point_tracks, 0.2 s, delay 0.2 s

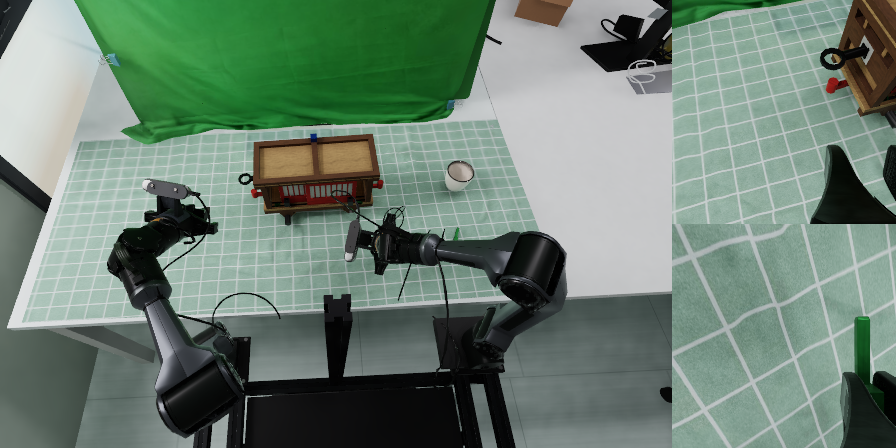R 116 49 970, 3 3 100, 22 -98 3, 10. L -295 -28 824, 14 -32 93, 98 18 -9, 26. Camera 951, 1 -48 -88
0: (386.6, 244.4, 0.850)
1: (380.7, 249.2, 0.970)
2: (383.1, 237.8, 0.971)
10: (167.5, 230.1, 0.712)
11: (208.7, 213.0, 0.822)
12: (188.2, 209.2, 0.826)

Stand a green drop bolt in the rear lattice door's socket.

0: (374.9, 241.8, 0.846)
1: (375.9, 237.5, 0.966)
2: (373.4, 230.1, 0.964)
10: (167.4, 230.1, 0.711)
11: (209.0, 213.1, 0.822)
12: (187.9, 209.2, 0.826)
